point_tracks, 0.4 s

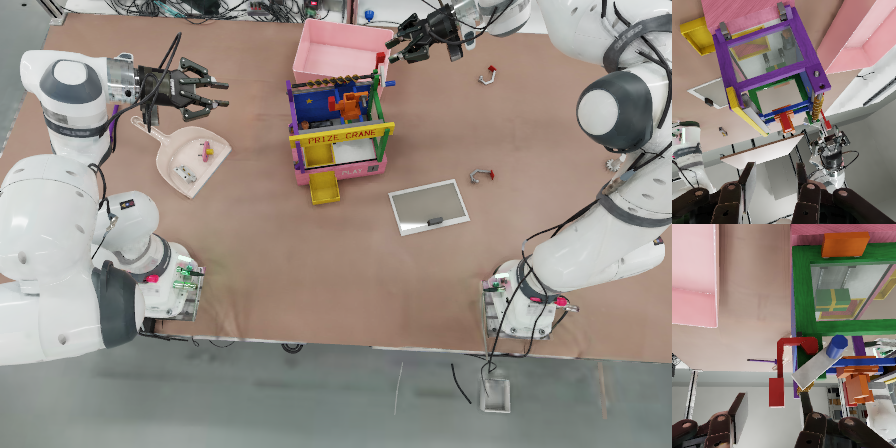R 151 -471 980, -86 29 43, 15 94 -32, 44. L -261 -301 829, 88 -5 48, -7 -100 3, 33. Camera 1090, 1 -32 -95
0: (433.9, 29.1, 0.929)
1: (388.8, 42.8, 0.990)
2: (393.6, 61.1, 0.970)
10: (165.7, 87.3, 0.771)
11: (222.2, 82.7, 0.830)
12: (223.8, 105.5, 0.828)

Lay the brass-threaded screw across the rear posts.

0: (428.4, 32.5, 0.935)
1: (383.8, 45.7, 0.996)
2: (388.5, 64.0, 0.976)
10: (165.8, 87.1, 0.771)
11: (222.3, 82.5, 0.830)
12: (223.8, 105.4, 0.828)
